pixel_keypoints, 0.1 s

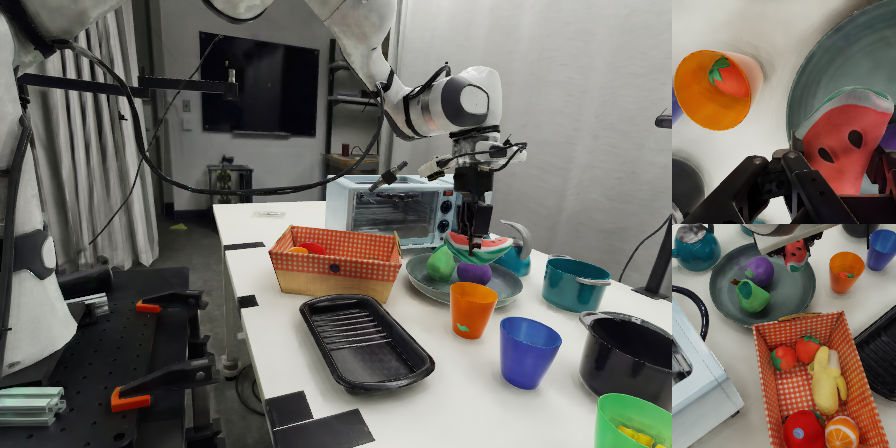R 270 51 702, -3 100 5, 4 -5 100, 44. Camera 347, 5 -96 -27

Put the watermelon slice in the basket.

R628435497627525531624522474
